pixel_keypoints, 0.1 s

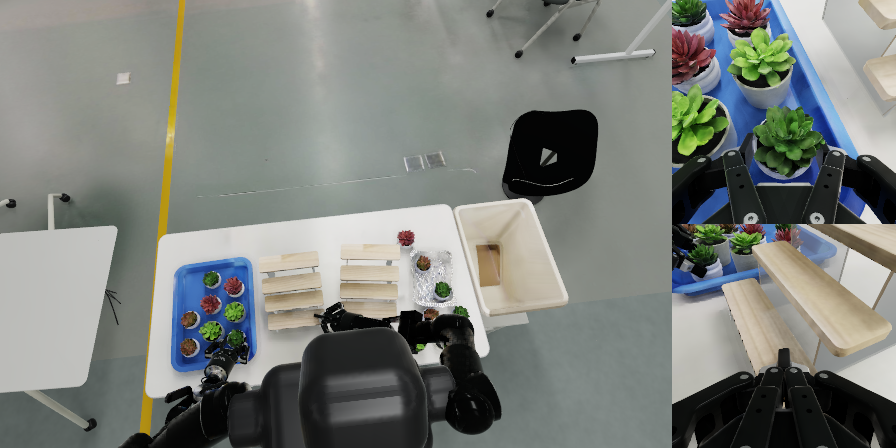R -62 318 1271, -82 -5 57, 32 -87 39, 0. L -343 396 1272, 11 -35 93, 99 13 -7, 61. Camera 1356, -1 -41 -91

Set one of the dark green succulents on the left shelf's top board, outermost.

R511649500481643501483635501 L386708488410674489391669489
